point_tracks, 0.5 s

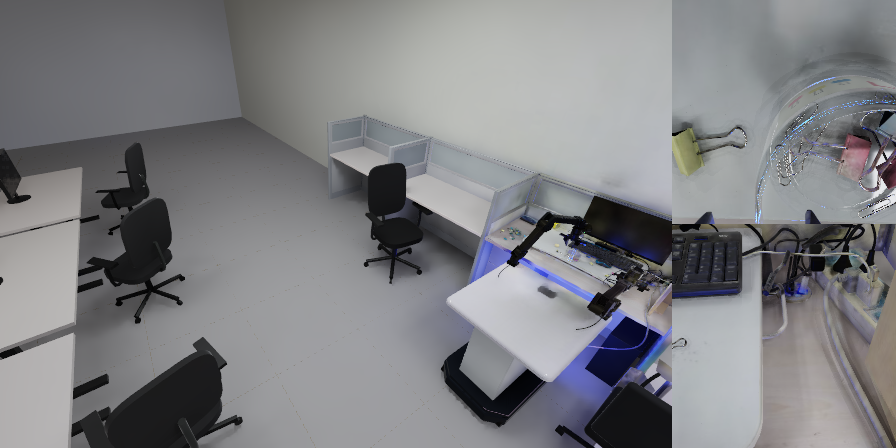R 1907 365 1999, 81 2 59, 52 46 -72, 70. L 1785 171 2386, 14 76 64, 63 43 -65, 34. Camera 1573, 0 -84 -54
0: (628.8, 282.7, 1.928)
1: (625.3, 276.9, 2.031)
2: (642.1, 285.2, 1.966)
10: (574.7, 234.8, 2.309)
11: (573.3, 248.0, 2.368)
12: (565.4, 244.7, 2.403)

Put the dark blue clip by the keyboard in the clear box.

0: (628.8, 282.7, 1.928)
1: (625.3, 276.9, 2.031)
2: (642.2, 285.2, 1.966)
10: (589.5, 238.0, 2.276)
11: (589.3, 249.0, 2.346)
12: (580.0, 245.5, 2.383)
